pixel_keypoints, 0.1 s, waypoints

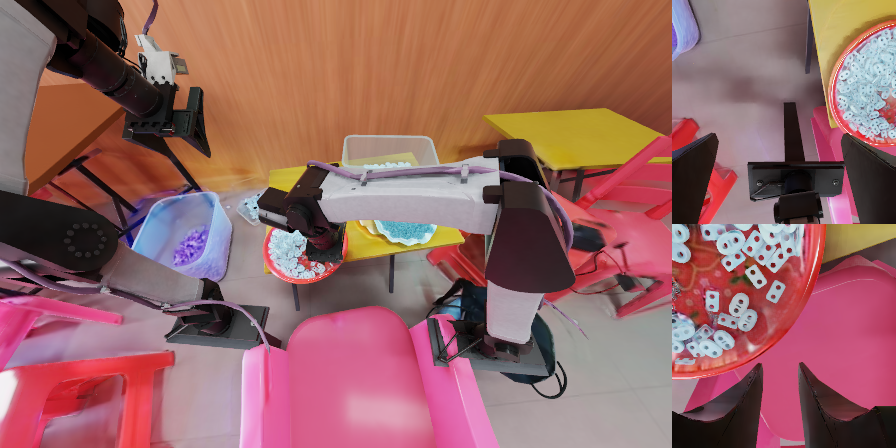R -16 88 514, 14 30 94, 98 9 -17, 24. L -313 -156 437, 9 15 98, 100 4 -9, 87. Camera 549, -4 -59 -81

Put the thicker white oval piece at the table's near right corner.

R475543562479552548492555553
